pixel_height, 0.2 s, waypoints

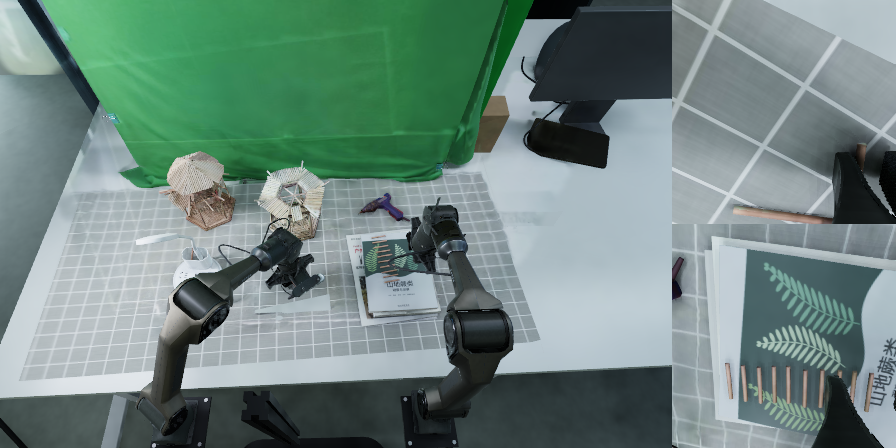R 229 886 473, -1 99 14, 21 14 -97, 30. L -103 1009 442, 0 100 -1, -80 -1 -60, 19. Camera 1025, 2 84 54, 100 -2 0

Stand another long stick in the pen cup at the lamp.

R416254139500500500499 L293282012501499499501
